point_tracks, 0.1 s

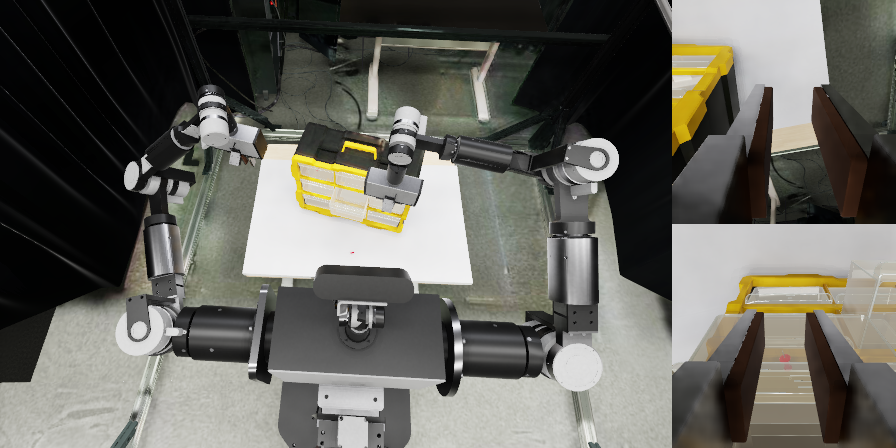R 152 -57 1065, 5 31 95, -96 -25 13, 16. L -252 -182 1060, 5 31 95, -96 -25 13, 16. Camera 1209, 0 -46 -89
0: (392.4, 187.6, 0.951)
1: (394.4, 205.8, 1.062)
2: (382.2, 202.8, 1.067)
10: (236.3, 139.3, 0.946)
11: (243.4, 159.8, 1.062)
12: (254.9, 162.6, 1.057)

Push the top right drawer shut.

0: (394.9, 178.6, 0.964)
1: (396.4, 197.6, 1.075)
2: (384.9, 194.8, 1.080)
10: (236.3, 139.3, 0.946)
11: (243.5, 159.9, 1.062)
12: (254.7, 162.5, 1.058)
